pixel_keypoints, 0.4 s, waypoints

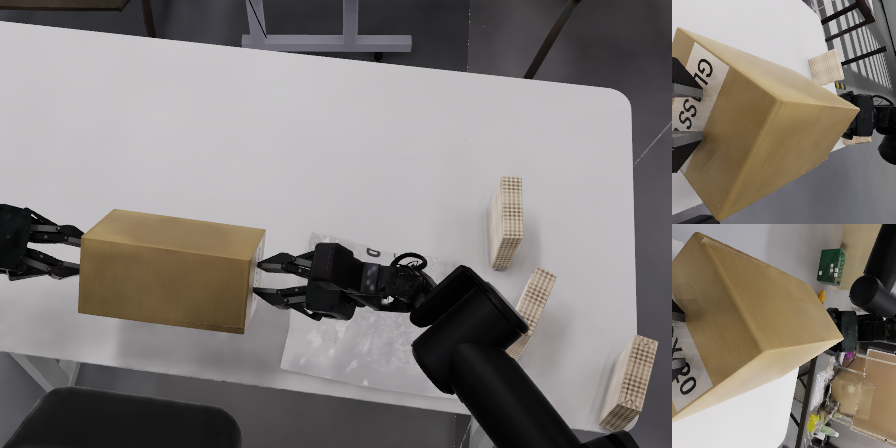R -90 75 1167, -89 -3 46, 16 -95 26, 27. L -341 43 1175, 88 23 43, -12 96 -26, 27. Camera 1201, 0 -47 -88

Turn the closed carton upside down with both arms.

R491612499416611513421565502 L162536501251571519255526508
